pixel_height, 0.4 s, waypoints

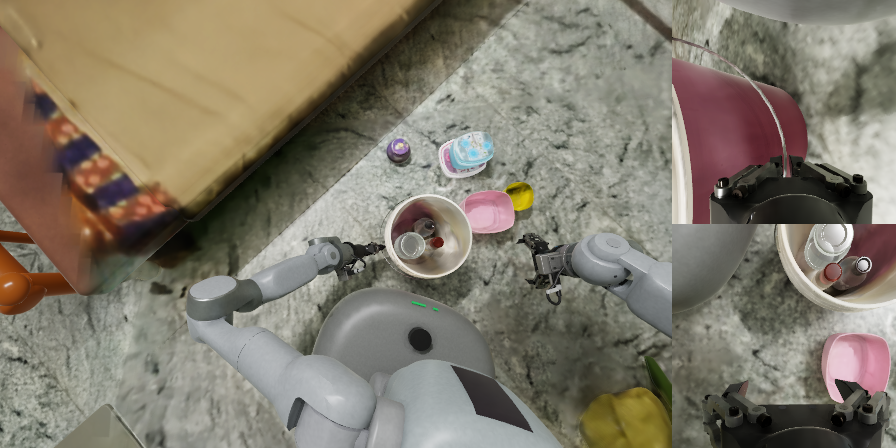R 493 964 18, -1 100 1, -17 -1 98, 95. L 148 1214 70, 69 71 15, -69 71 -15, 7. Camera 1305, -1 99 12, 100 1 0

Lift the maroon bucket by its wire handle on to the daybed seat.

R523262341500500500501 L383247091500501499493
